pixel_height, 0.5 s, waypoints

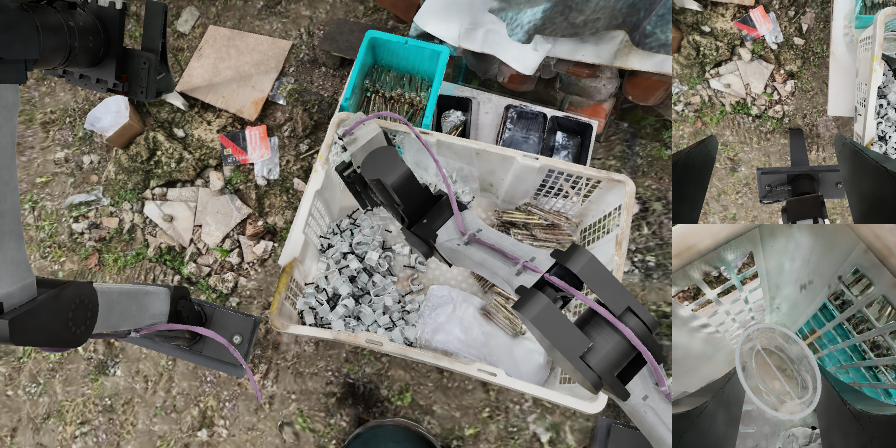R -80 931 300, -52 55 66, 79 1 62, 47. L -318 583 319, 14 87 47, 95 1 -31, 87. Camera 1224, -13 97 21, 99 13 0

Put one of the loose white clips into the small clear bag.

R359158348503500503498 L148081632498503501499
